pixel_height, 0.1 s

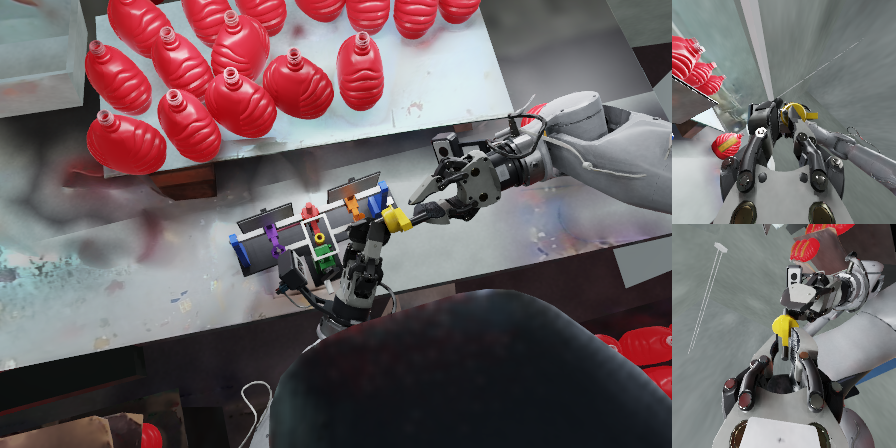R 113 706 262, -91 15 -38, 38 62 -68, 16. L 55 727 239, 24 -58 78, 13 -78 -61, 7. Camera 1042, 0 95 32, 100 0 0

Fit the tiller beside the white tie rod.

R411210335500499501501 L374228315500500500493
